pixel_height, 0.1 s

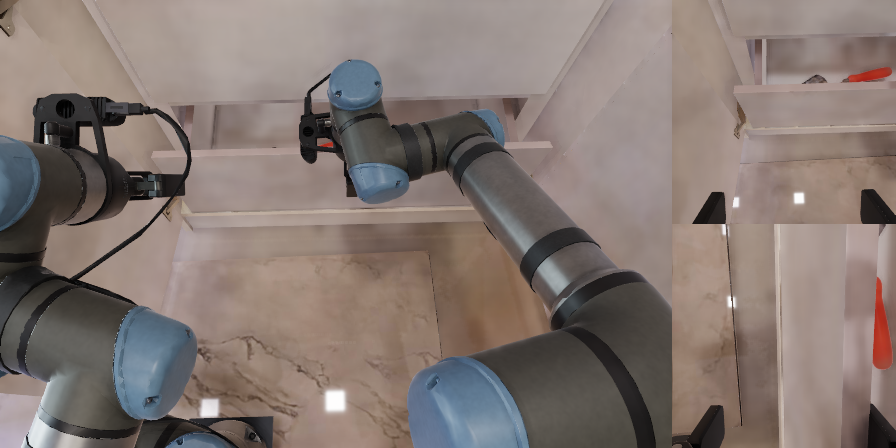R 26 835 469, -1 99 13, -2 -13 99, 87. L -270 574 299, 0 88 47, 100 -1 1, 88. Camera 1170, -1 92 39, 100 1 0

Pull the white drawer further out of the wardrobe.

R352176335499499500499
